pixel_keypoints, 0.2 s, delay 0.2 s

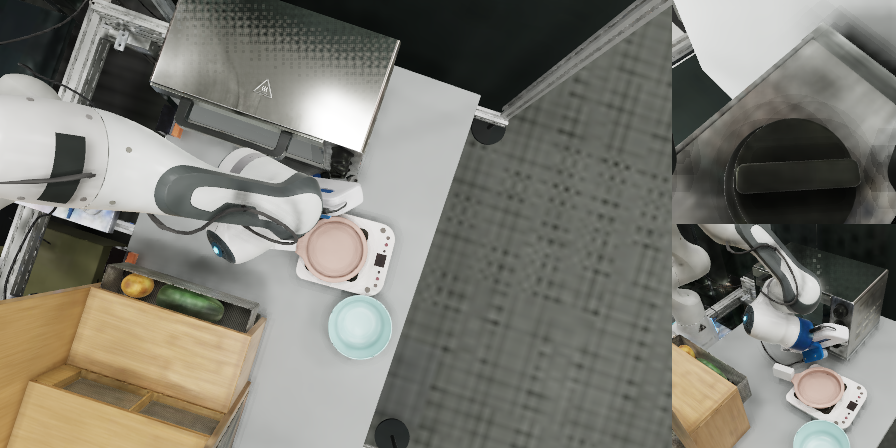R 2 -89 871, 66 -45 60, -72 -16 67, 61. Camera 941, 0 -4 -100

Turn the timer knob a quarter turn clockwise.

R457470500516435498485429502
